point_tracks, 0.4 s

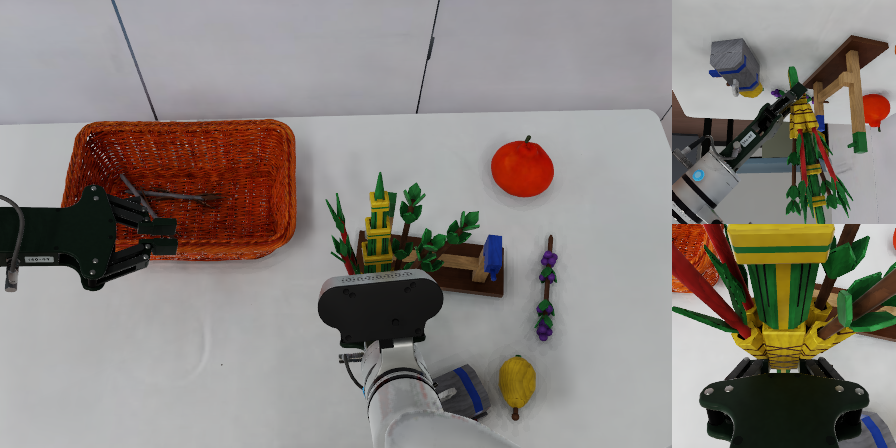R 46 97 706, -4 -22 97, 100 -8 2, 24. L -151 11 550, 94 1 35, -18 -86 48, 13. Camera 764, 0 -50 -87
0: (389.5, 356.7, 0.590)
1: (357.1, 312.5, 0.706)
2: (396.0, 309.3, 0.707)
10: (9.0, 236.9, 0.508)
11: (162.0, 220.8, 0.558)
12: (163.6, 253.5, 0.542)

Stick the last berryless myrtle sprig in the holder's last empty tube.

0: (373.3, 350.6, 0.606)
1: (368.3, 308.5, 0.724)
2: (385.7, 310.6, 0.722)
10: (9.1, 237.0, 0.508)
11: (162.1, 221.1, 0.558)
12: (163.6, 253.4, 0.542)
